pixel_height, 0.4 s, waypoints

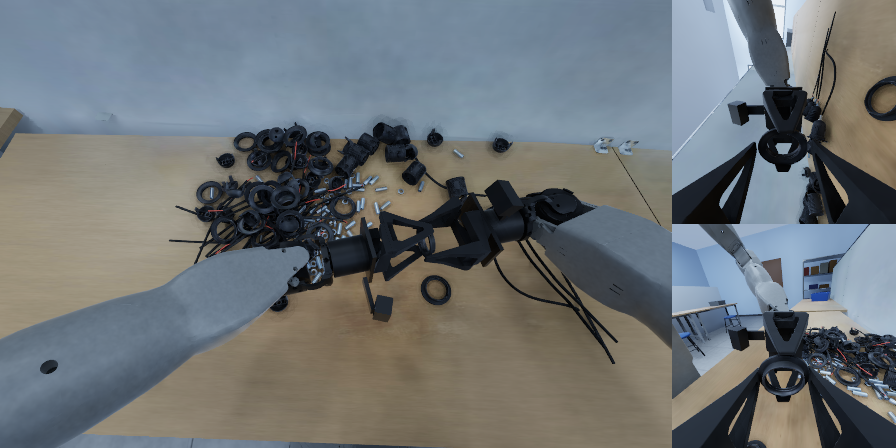R 137 445 176, -98 1 -21, -21 9 97, 55. L 128 444 176, 98 0 20, 2 100 -9, 66. Base. Head 0 62. Camera 573, -1 91 42, 100 1 0

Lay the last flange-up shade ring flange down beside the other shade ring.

R427241127500500500489 L417241132500500499499 B500500500
